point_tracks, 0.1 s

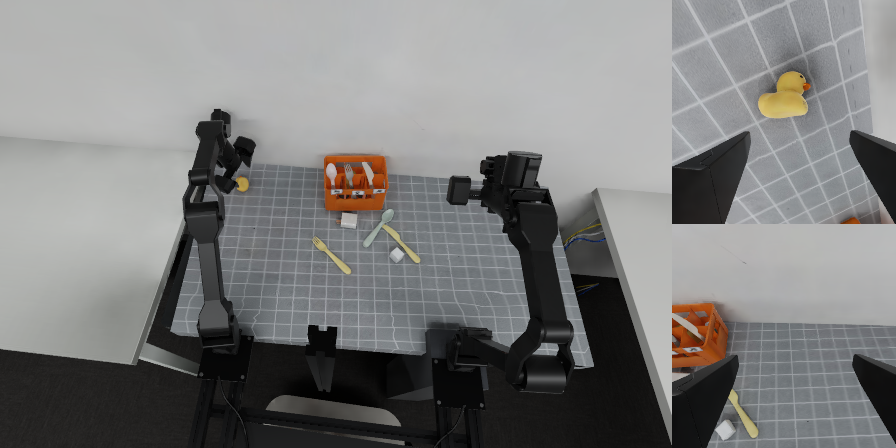R 343 -94 832, 3 -36 93, 100 5 -1, 86. L -306 -159 1146, 11 34 93, 39 -88 27, 75. Camera 1009, 2 -48 -88
0: (500.9, 199.2, 0.720)
1: (458.0, 183.4, 0.833)
2: (502.7, 185.7, 0.832)
10: (227.8, 156.2, 1.033)
11: (249.1, 163.2, 1.159)
12: (235.6, 187.7, 1.133)

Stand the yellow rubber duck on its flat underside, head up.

0: (500.9, 199.2, 0.720)
1: (458.0, 183.3, 0.833)
2: (502.8, 185.6, 0.831)
10: (223.6, 157.6, 1.042)
11: (244.8, 164.7, 1.168)
12: (232.1, 189.3, 1.140)
